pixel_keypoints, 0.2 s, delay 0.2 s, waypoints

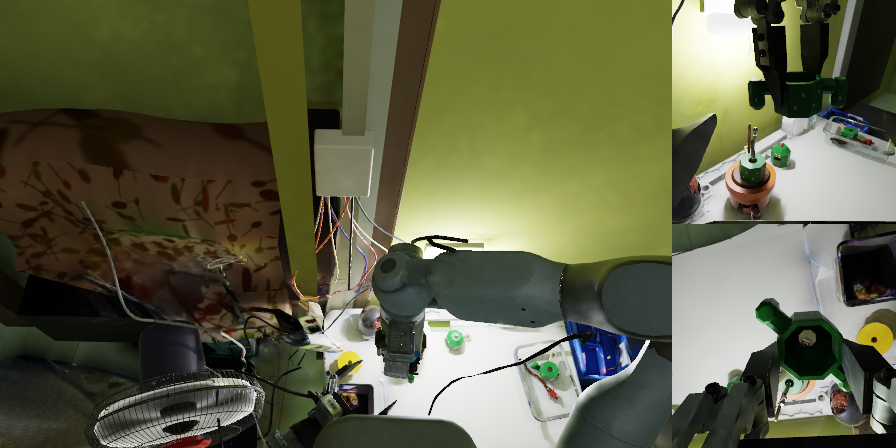R 124 273 1069, 6 62 78, -99 -6 13, 39. L 83 301 1056, 79 -53 30, 61 63 -49, 101. Camera 1300, 0 -49 -87

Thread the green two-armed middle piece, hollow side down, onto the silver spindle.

R565665501568707503558706499 L502783504572763504529688506
